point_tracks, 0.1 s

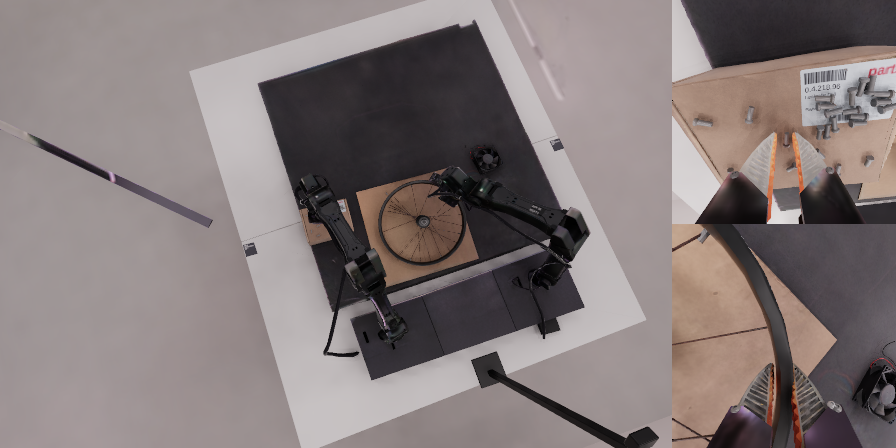R 390 -131 1243, -13 -20 97, 51 -85 -10, 14. L -42 -21 1227, 1 20 98, 99 -11 1, 14. Camera 1303, 0 -19 -98
0: (459.8, 191.5, 1.126)
1: (441.2, 192.0, 1.244)
2: (446.3, 183.9, 1.241)
10: (322.5, 209.9, 1.110)
11: (328.9, 217.5, 1.228)
12: (319.5, 218.5, 1.227)

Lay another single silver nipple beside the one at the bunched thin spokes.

0: (459.7, 191.5, 1.126)
1: (441.5, 191.4, 1.244)
2: (445.9, 184.4, 1.241)
10: (322.3, 210.0, 1.114)
11: (328.9, 217.9, 1.231)
12: (319.7, 218.9, 1.231)
